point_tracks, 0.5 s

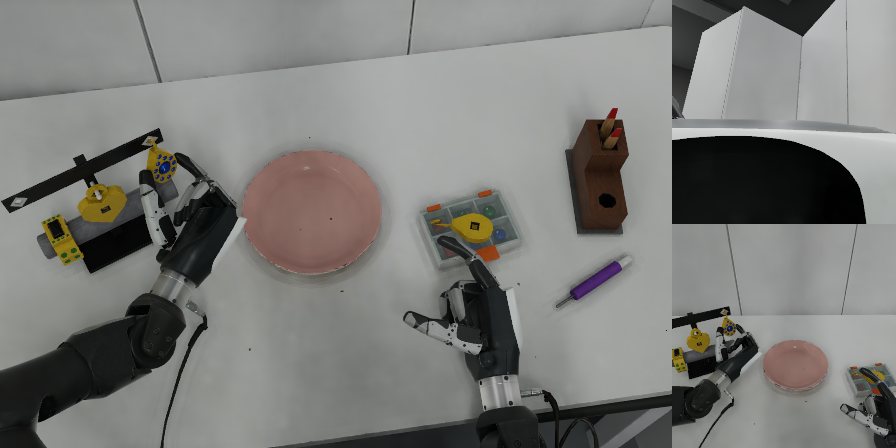R 117 70 1036, -73 -51 -45, 38 -86 35, 96, tips -64 94 175, -57 212 162, -41 122 106, -58 127 97, -85 124 93. L -229 -74 1110, -49 -86 -9, 67 -45 59, 41, tips -5 121 187, -6 183 181, 5 124 115, 23 129 113, 45 130 116. Camera 1093, 0 -46 -89
0: (493.1, 324.8, 1.090)
1: (414.0, 322.8, 1.015)
2: (445.9, 240.4, 1.056)
3: (-0.064, 0.094, 0.175)
4: (-0.057, 0.212, 0.162)
5: (-0.041, 0.122, 0.106)
6: (-0.058, 0.127, 0.097)
7: (-0.085, 0.124, 0.093)
10: (209.7, 246.0, 1.121)
11: (181.8, 158.9, 1.128)
12: (145.2, 177.6, 1.092)
13: (-0.005, 0.121, 0.187)
14: (-0.006, 0.183, 0.181)
15: (0.005, 0.124, 0.115)
16: (0.023, 0.129, 0.113)
17: (0.045, 0.130, 0.116)

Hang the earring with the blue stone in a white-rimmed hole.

0: (508.3, 312.6, 1.090)
1: (422.9, 316.7, 1.028)
2: (451.2, 232.7, 1.063)
10: (209.7, 246.4, 1.124)
11: (176.6, 162.3, 1.126)
12: (150.4, 175.8, 1.101)
